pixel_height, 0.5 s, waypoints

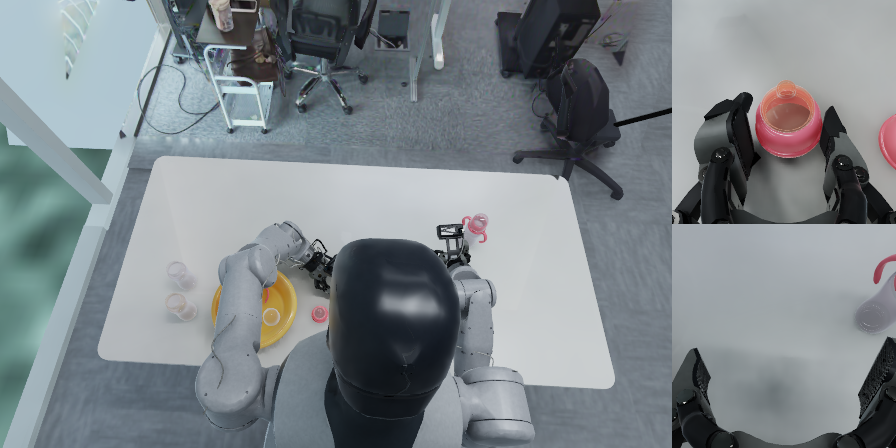R 328 1118 477, -8 59 80, 100 1 9, 121. L 26 1259 386, 73 47 -50, -57 3 -82, 49. Camera 1288, 1 90 44, 100 -1 0

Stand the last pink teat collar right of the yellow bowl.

L341289027500500500458
